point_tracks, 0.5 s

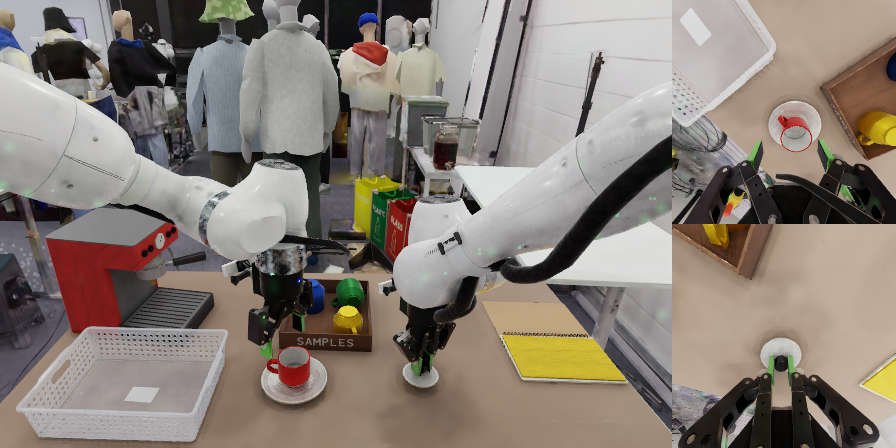R 167 274 831, -1 92 39, 87 -18 45, 21. L -97 221 794, -3 92 40, 56 -32 77, 82. Camera 624, 1 -92 -40
0: (427.5, 312.9, 0.784)
1: (413.2, 368.1, 0.821)
2: (429.8, 361.1, 0.840)
10: (282.1, 287.7, 0.746)
11: (300.8, 329.0, 0.833)
12: (264.9, 358.3, 0.754)

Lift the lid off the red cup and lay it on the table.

0: (426.9, 316.3, 0.788)
1: (417.0, 368.9, 0.831)
2: (425.1, 365.5, 0.840)
10: (291.5, 290.1, 0.750)
11: (309.3, 331.1, 0.837)
12: (274.5, 360.4, 0.758)
